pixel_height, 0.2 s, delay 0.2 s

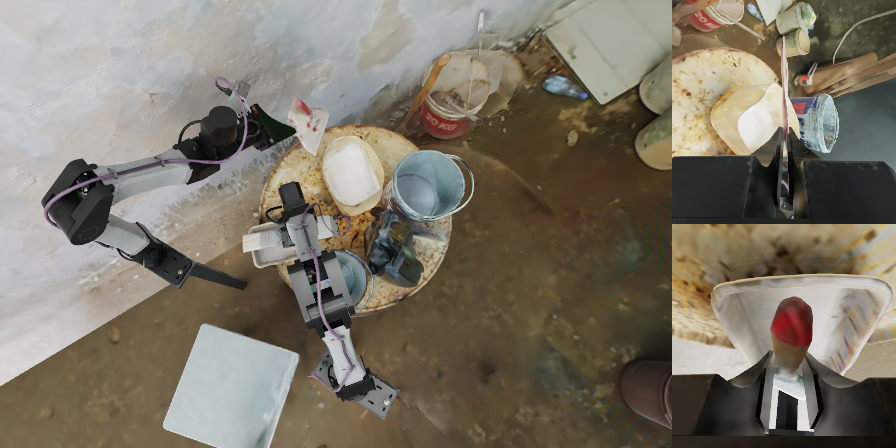R -152 1149 227, -14 99 4, 18 7 -98, 27. L -121 933 449, 73 35 59, 52 -84 -15, 4. Camera 1194, -1 98 22, 100 1 0

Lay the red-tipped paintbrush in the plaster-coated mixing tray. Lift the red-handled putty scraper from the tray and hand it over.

R286238044498499500473 L290130261500500500496
